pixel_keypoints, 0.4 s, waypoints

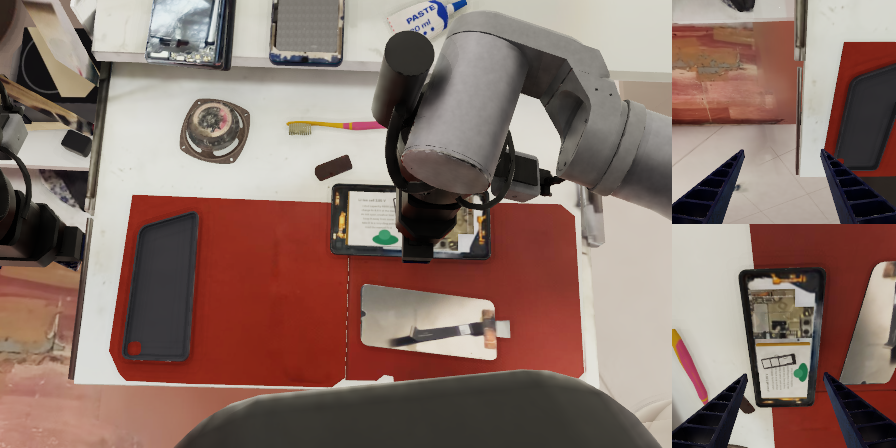R 79 -13 815, 0 26 96, -4 96 -26, 77. L -310 39 774, 0 27 96, 100 3 -1, 78. Camera 833, 0 -26 -96

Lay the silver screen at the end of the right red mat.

R597608467588572471579702472 L151512500251559500153554500
